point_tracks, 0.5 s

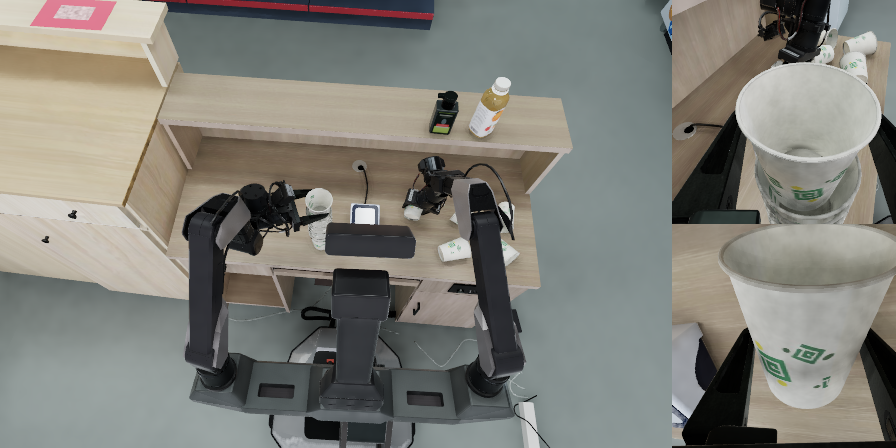R 255 -50 1273, -21 24 95, 93 35 12, 58. L -46 -56 1045, 95 -23 21, 30 86 -42, 66. Camera 1158, 1 -46 -89
0: (429.9, 197.3, 1.159)
1: (403.0, 204.4, 1.268)
2: (424.7, 212.8, 1.277)
10: (275.2, 213.3, 1.020)
11: (323.6, 216.8, 1.027)
12: (314.5, 190.1, 1.063)

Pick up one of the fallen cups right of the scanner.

0: (433.1, 201.5, 1.120)
1: (402.7, 204.3, 1.223)
2: (421.5, 207.8, 1.243)
10: (276.1, 218.8, 1.040)
11: (325.0, 225.3, 1.042)
12: (313.0, 192.1, 1.090)
